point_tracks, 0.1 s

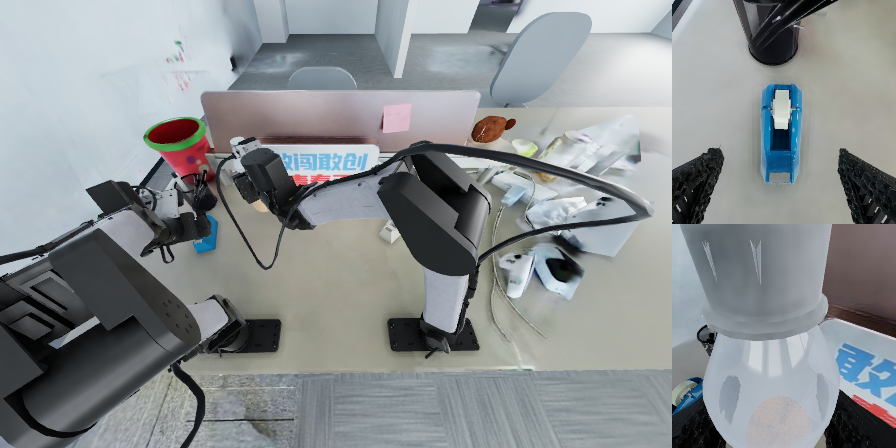R -223 -137 541, -60 -49 63, 79 -50 35, 60. L -399 11 569, -18 -4 98, 96 -24 17, 93. Camera 558, 0 -59 -81
0: (268.6, 189.2, 0.465)
1: (235.8, 177.8, 0.527)
2: (264.6, 165.0, 0.555)
10: (162.2, 231.2, 0.451)
11: (212.0, 223.2, 0.578)
12: (167.9, 233.3, 0.559)

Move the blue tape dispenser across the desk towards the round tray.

0: (258.2, 187.8, 0.489)
1: (233.6, 173.9, 0.554)
2: (247.5, 167.5, 0.569)
10: (159.3, 227.6, 0.448)
11: (210.0, 219.2, 0.575)
12: (165.1, 228.5, 0.557)
